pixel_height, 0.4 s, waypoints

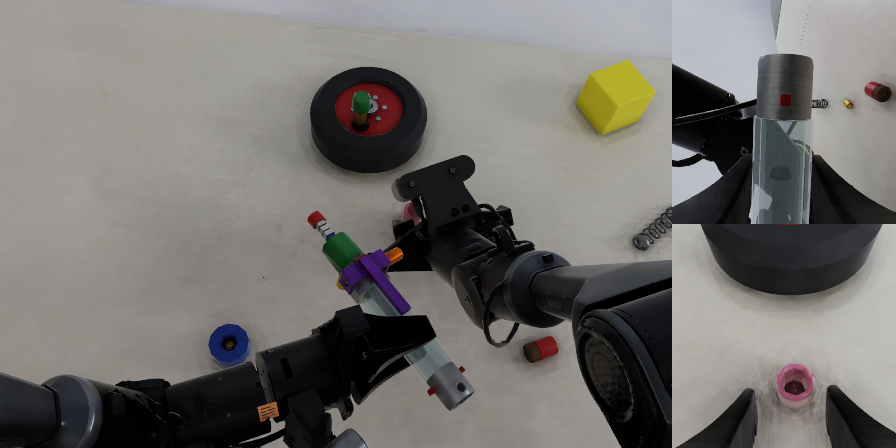R 97 695 387, -25 70 66, 93 -1 36, 40. L 65 549 190, 92 17 36, -15 98 -10, 30. Camera 722, 0 87 49, 100 0 0

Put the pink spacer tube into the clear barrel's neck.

R414216026502500500484 L412342173500500500470
